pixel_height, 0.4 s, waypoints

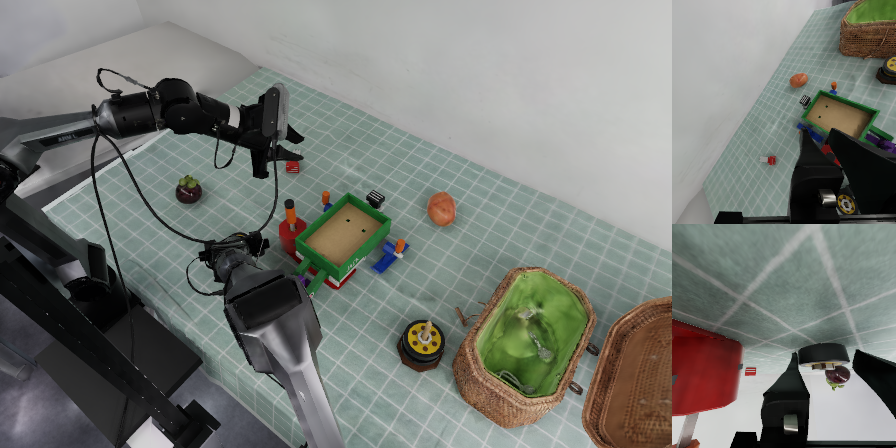R -227 801 574, -17 71 69, -97 0 -24, 70. L -75 538 599, 71 64 30, -4 46 -89, 29. Camera 826, 0 79 62, 100 1 0

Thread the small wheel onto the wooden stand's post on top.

R238244019500501500501 L296148288500500500501
